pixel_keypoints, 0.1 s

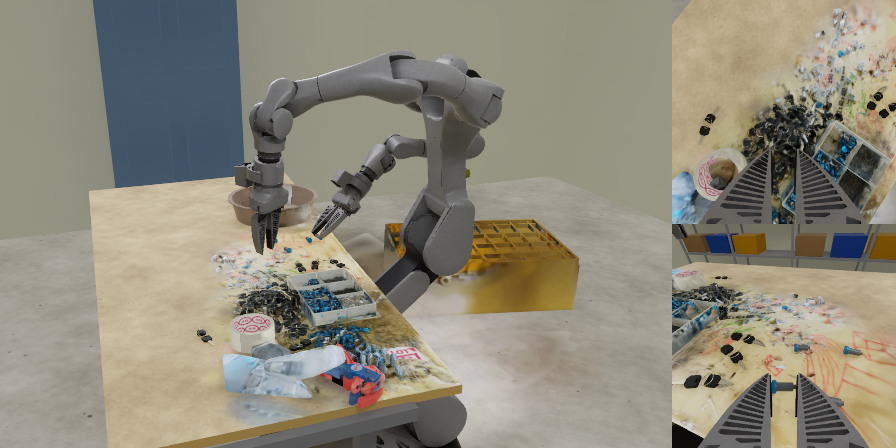R -54 27 2122, -62 75 -24, -60 -25 76, 32. L -180 56 1661, -8 88 46, 58 -33 74, 29. Camera 808, 0 -94 -34

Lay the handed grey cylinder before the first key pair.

R496482479475522475468517472 L431470500437527502422539498
